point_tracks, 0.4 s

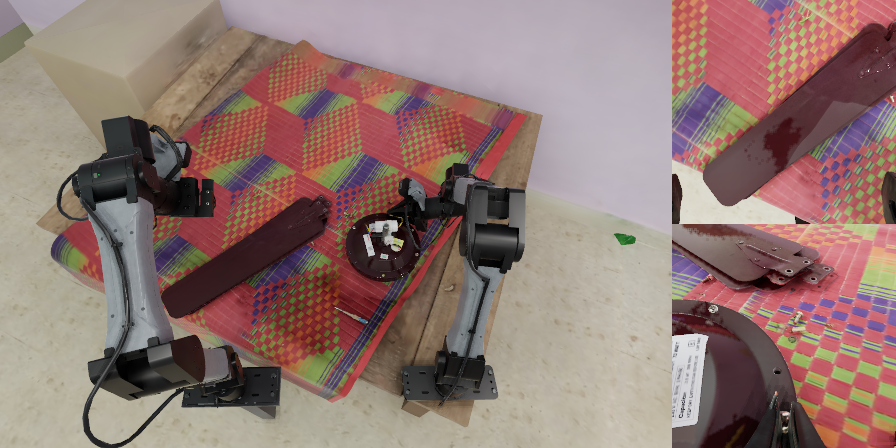R 150 -29 1028, -88 10 47, 18 -83 52, 7. L -288 -42 739, 1 5 100, 100 -1 -1, 98. Camera 923, -2 -53 -85
0: (437.4, 207.5, 0.971)
1: (391.8, 217.2, 1.021)
2: (392.9, 208.9, 1.035)
10: (155.9, 194.1, 0.619)
11: (216.5, 201.9, 0.738)
12: (154.9, 202.6, 0.739)

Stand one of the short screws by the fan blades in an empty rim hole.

0: (437.5, 207.1, 0.971)
1: (391.8, 219.4, 1.018)
2: (393.5, 206.5, 1.040)
10: (155.9, 194.1, 0.619)
11: (216.5, 201.9, 0.738)
12: (155.0, 202.6, 0.739)
